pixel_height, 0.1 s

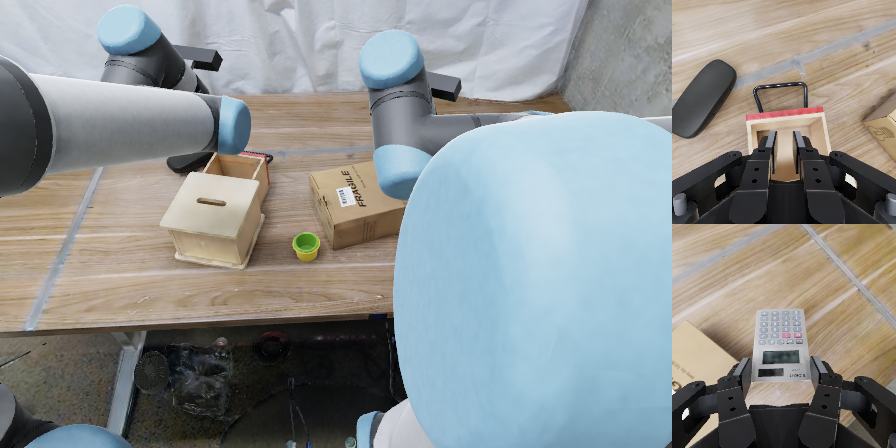R 164 524 595, 34 87 34, 84 -12 -54, 51. L -229 548 710, 20 90 39, 94 -7 -33, 16. Camera 736, 0 76 65, 100 -1 0

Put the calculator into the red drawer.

R395142245487495505460 L203153190527507491541
